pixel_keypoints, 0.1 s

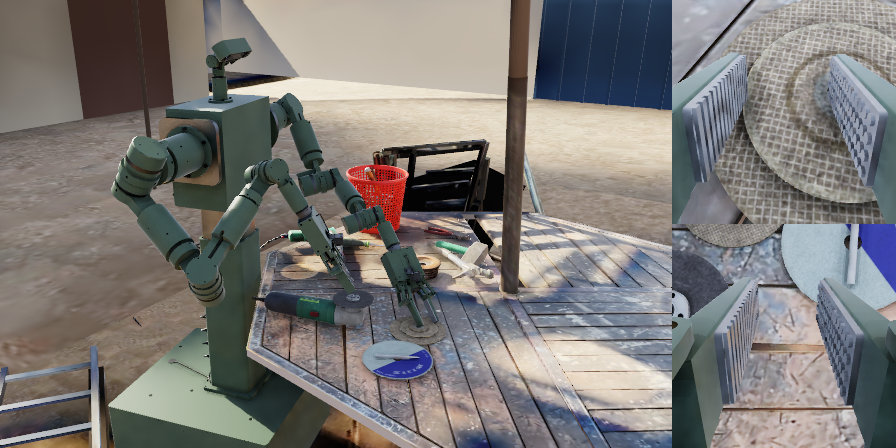R 32 151 1582, 50 81 31, 2 35 -94, 30. L 250 264 1720, 36 85 -38, -88 16 -46, 41. Camera 861, 0 -94 -34

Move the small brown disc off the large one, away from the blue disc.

R489532500512582502513596498 L573585500582647502598640499
